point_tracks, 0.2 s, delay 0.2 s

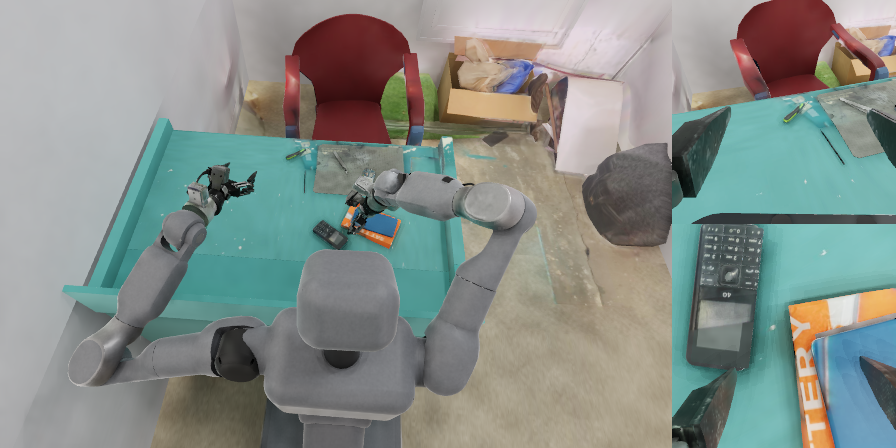R 63 1 1348, -31 36 88, 47 -75 47, 83. L -282 -169 1159, 31 -63 71, 94 31 -14, 88. Camera 1212, 2 -51 -86
0: (367.1, 211.1, 1.243)
1: (347.2, 235.5, 1.324)
2: (360.3, 213.5, 1.373)
10: (221.9, 190.6, 1.074)
11: (259.0, 173.2, 1.152)
12: (226.4, 162.8, 1.166)

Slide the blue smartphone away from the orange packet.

0: (388.3, 203.7, 1.259)
1: (369.1, 230.6, 1.337)
2: (378.4, 206.4, 1.389)
